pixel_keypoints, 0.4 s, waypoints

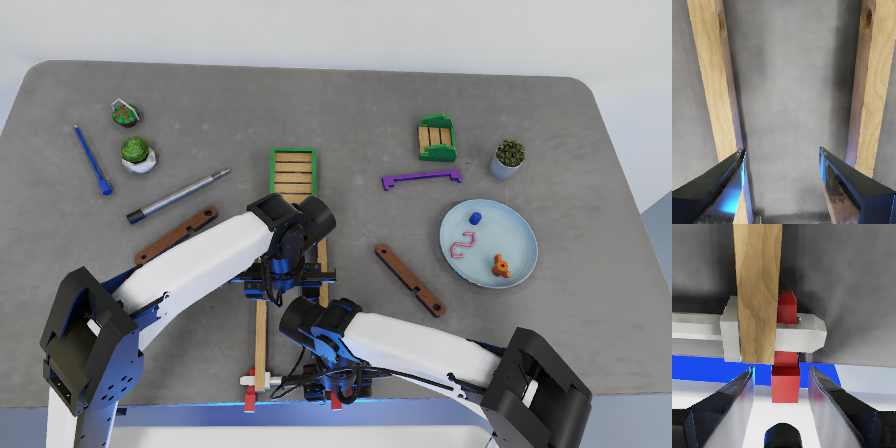R -1 288 782, -4 69 72, 99 -5 11, 31. L -87 123 807, -5 53 85, 100 0 6, 45. Camera 842, 8 -48 -88

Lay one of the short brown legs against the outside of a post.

R511693460489751464524745465 L439550492463592499421592497
